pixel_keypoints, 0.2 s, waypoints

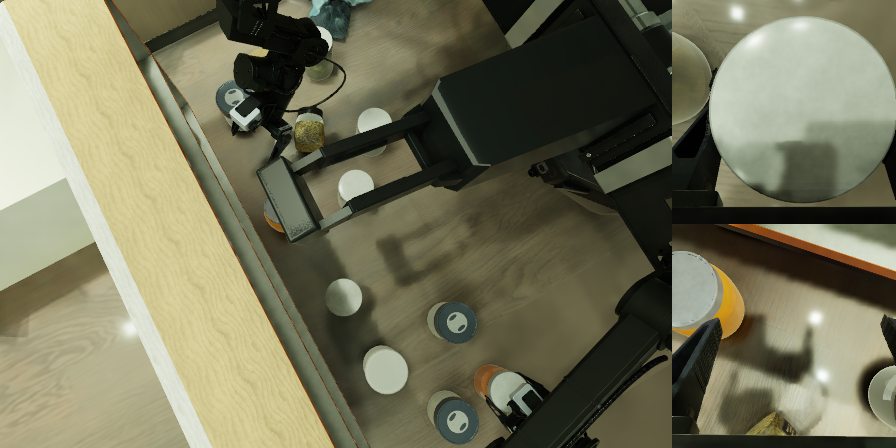R -175 -170 914, -47 65 60, -75 -65 13, 100. L 363 356 920, -35 -28 89, 78 -61 12, 81. Camera 1055, 0 -18 -98

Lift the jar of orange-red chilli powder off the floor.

R459321479471422474418383477 L713806497682729496655765499
